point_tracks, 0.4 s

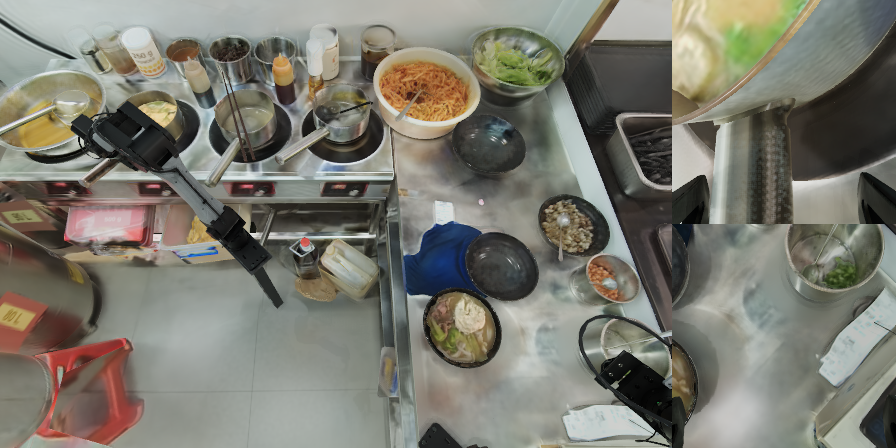R 510 276 590, 34 8 94, 72 62 -31, 98. L -660 -235 1130, -22 -15 96, 76 59 27, 76. Camera 965, 0 -44 -90
0: (677.5, 417.7, 0.478)
1: (603.2, 360.7, 0.609)
2: (672.0, 414.5, 0.572)
10: (118.4, 149.5, 1.014)
11: (145.9, 161.1, 1.143)
12: (118.8, 142.0, 1.117)

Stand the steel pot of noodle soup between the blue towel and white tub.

0: (677.5, 417.7, 0.478)
1: (603.2, 360.6, 0.609)
2: (672.1, 414.4, 0.572)
10: (115.8, 147.4, 1.010)
11: (142.0, 159.2, 1.139)
12: (115.1, 140.0, 1.111)
